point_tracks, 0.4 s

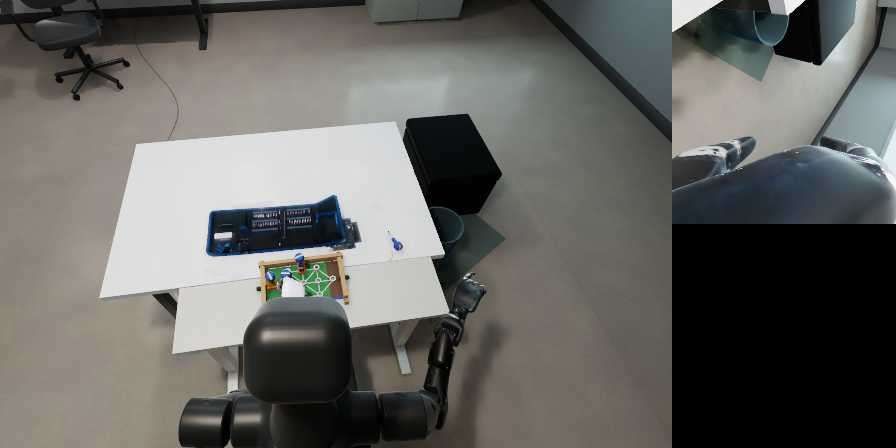R 466 201 1220, 36 -25 90, 13 -94 -32, 48, tips -34 81 169, -36 148 180, -33 94 115, -52 94 112, -70 99 108. L -181 236 1233, -51 8 85, 33 -90 29, 14, tips 3 93 163, 5 134 174, 14 99 111, 32 102 111, 50 107 111. Camera 1237, 2 -57 -82
0: (470.1, 297.4, 1.112)
1: (468.3, 290.8, 1.230)
2: (473.3, 273.4, 1.209)
3: (-0.034, 0.081, 0.169)
4: (-0.036, 0.148, 0.180)
5: (-0.033, 0.094, 0.115)
6: (-0.052, 0.094, 0.112)
7: (-0.070, 0.099, 0.108)
10: (298.9, 294.5, 1.131)
11: (286.2, 286.7, 1.238)
12: (282.5, 296.1, 1.228)
13: (0.003, 0.093, 0.163)
14: (0.005, 0.134, 0.174)
15: (0.014, 0.099, 0.111)
16: (0.032, 0.102, 0.111)
17: (0.050, 0.107, 0.111)

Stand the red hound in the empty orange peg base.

0: (470.1, 297.4, 1.112)
1: (468.2, 291.3, 1.231)
2: (473.4, 272.9, 1.208)
4: (-0.036, 0.147, 0.180)
10: (304.3, 296.2, 1.154)
11: (290.2, 289.6, 1.258)
12: (287.3, 296.3, 1.250)
17: (0.050, 0.107, 0.110)
